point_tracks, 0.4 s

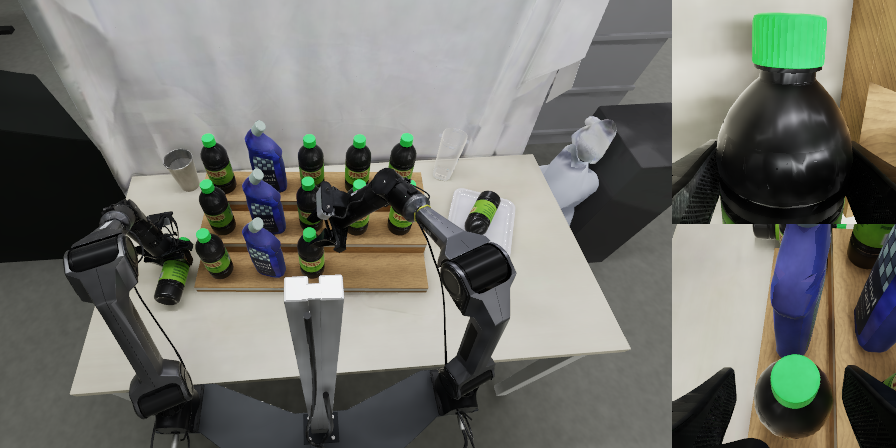R -51 16 887, -74 43 52, -8 -82 56, 62. L -436 102 1047, 22 56 80, 98 -11 -19, 65. Camera 976, 0 -56 -83
0: (353.6, 207.5, 0.824)
1: (315.2, 245.8, 0.864)
2: (313.4, 216.5, 0.909)
10: (150.8, 237.7, 0.951)
11: (191.2, 259.6, 1.039)
12: (163.3, 262.5, 1.055)

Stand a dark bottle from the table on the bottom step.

0: (353.6, 207.5, 0.824)
1: (315.2, 245.9, 0.863)
2: (313.3, 216.3, 0.910)
10: (145.5, 230.7, 0.929)
11: (182.4, 253.7, 1.021)
12: (163.1, 255.7, 1.031)
